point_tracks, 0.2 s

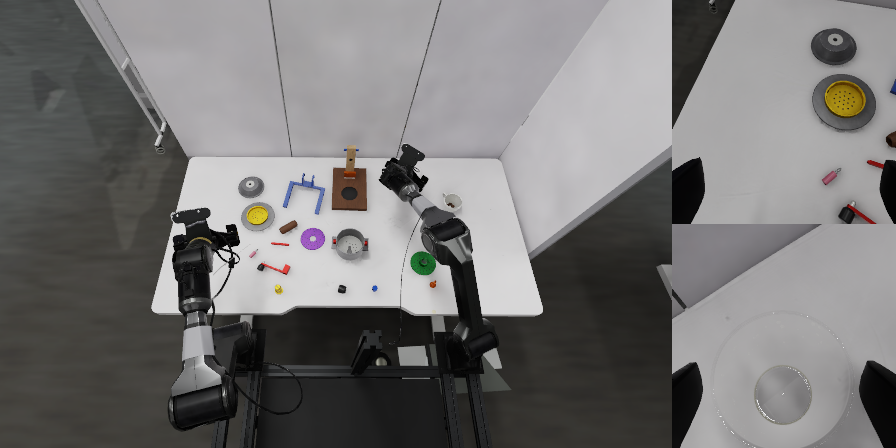R 255 -172 1175, 42 -17 89, 78 56 -27, 91. L -323 27 885, -19 -22 96, 97 -20 14, 99. Camera 1043, 1 -47 -88
0: (401.5, 175.1, 1.068)
1: (396.8, 165.4, 1.190)
2: (424.2, 182.3, 1.160)
10: (202.1, 247.8, 0.771)
11: (234.2, 229.5, 0.894)
12: (187.0, 239.1, 0.877)

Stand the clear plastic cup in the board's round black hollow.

0: (401.5, 175.2, 1.068)
1: (397.3, 165.8, 1.190)
2: (423.6, 181.9, 1.161)
10: (202.0, 247.8, 0.771)
11: (234.1, 229.6, 0.894)
12: (186.9, 239.2, 0.877)
